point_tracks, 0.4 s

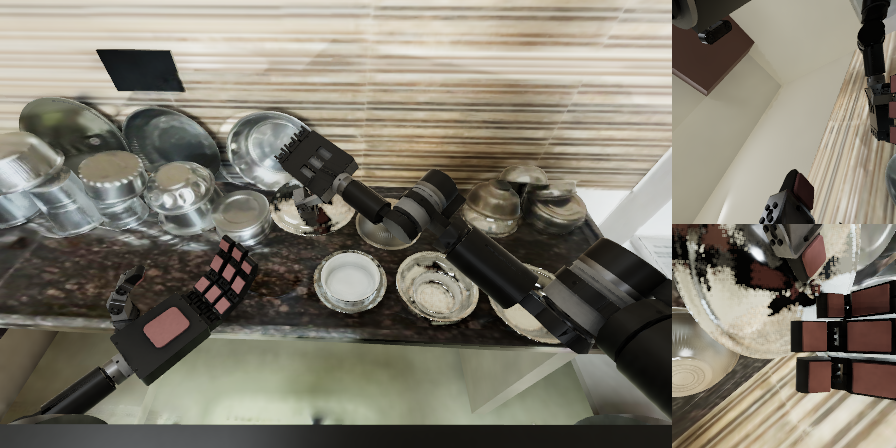R -67 -85 805, -75 36 55, 8 -78 62, 5, tips -22 93 159, -24 120 149, -37 112 100, -33 131 76. L -310 84 571, -22 -93 31, -97 24 4, 118, tips -32 -93 163, 55 -218 212, 50 -244 186, 47 -261 153. Base. Camera 685, -1 -66 -75
0: (345.8, 168.4, 0.739)
1: (308.6, 193.9, 0.797)
2: (309.9, 186.8, 0.813)
3: (-0.022, 0.093, 0.159)
4: (-0.024, 0.120, 0.149)
5: (-0.037, 0.112, 0.100)
6: (-0.033, 0.131, 0.076)
10: (166.2, 341.0, 0.534)
11: (126.0, 280.1, 0.573)
12: (199.3, 262.0, 0.568)
13: (-0.032, -0.093, 0.163)
14: (0.055, -0.218, 0.212)
15: (0.050, -0.244, 0.186)
16: (0.047, -0.261, 0.153)
base: (0.000, 0.000, 0.000)

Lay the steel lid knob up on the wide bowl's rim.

0: (345.8, 168.4, 0.739)
1: (308.6, 193.7, 0.798)
2: (309.8, 187.0, 0.813)
5: (-0.037, 0.111, 0.100)
10: (166.3, 340.9, 0.534)
11: (126.1, 280.1, 0.573)
12: (199.2, 262.0, 0.568)
13: (-0.032, -0.093, 0.162)
14: (0.056, -0.218, 0.212)
15: (0.051, -0.244, 0.186)
base: (-0.011, 0.000, 0.000)
